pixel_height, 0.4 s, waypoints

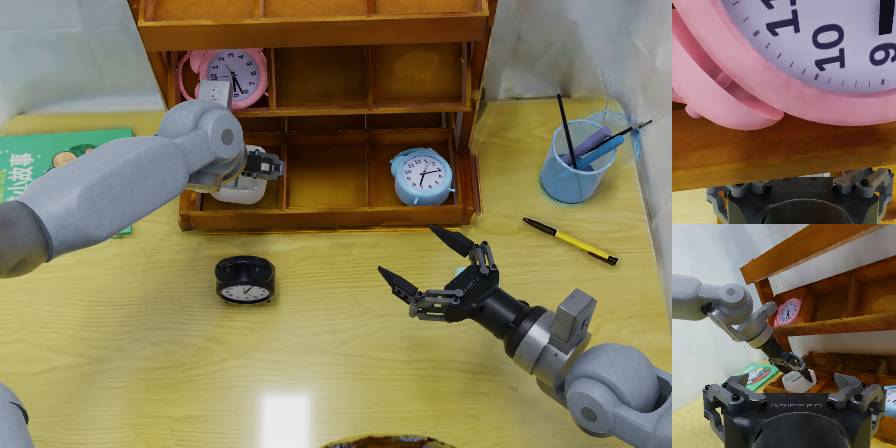R 86 953 454, -73 14 67, 67 30 68, 101. L -144 1128 666, 7 91 41, 99 -3 -11, 102. Camera 1167, 0 89 45, 100 0 0

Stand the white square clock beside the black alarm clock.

R405246214500500500501 L242167044501500499499
